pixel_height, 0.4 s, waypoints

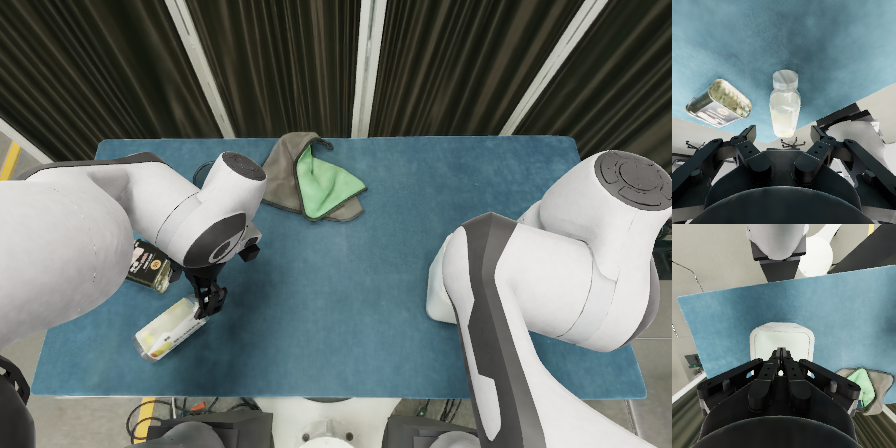R 258 636 172, -1 100 -1, -99 0 16, 2. L -286 760 175, -47 79 -40, 65 0 -76, 85. Camera 869, 0 92 39, 100 0 0

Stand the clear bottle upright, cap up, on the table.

R497280234500500500499 L179322035500500500500
